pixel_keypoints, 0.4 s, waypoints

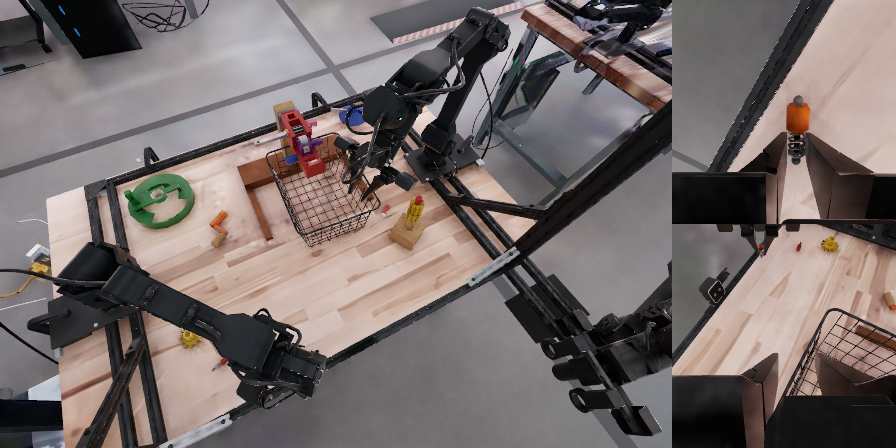R 47 -65 670, -44 80 42, -79 -56 24, 25. L -115 293 671, 3 49 87, -85 -44 28, 12. Camera 774, 1 -50 -87

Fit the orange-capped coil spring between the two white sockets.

R551377500530461501515446499 L438638493469644488477649485
